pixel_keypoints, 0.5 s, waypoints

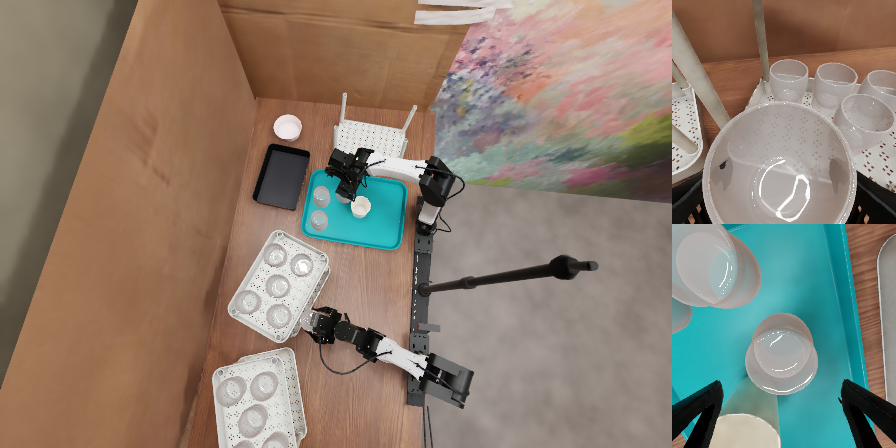R 47 -145 1279, -14 21 97, 43 -87 25, 82. L -82 330 1130, -85 -12 52, 29 -92 26, 70. Camera 1310, 0 -27 -96

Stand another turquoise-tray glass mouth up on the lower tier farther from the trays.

R516434518504465516515432516 L490650530466620529459650533
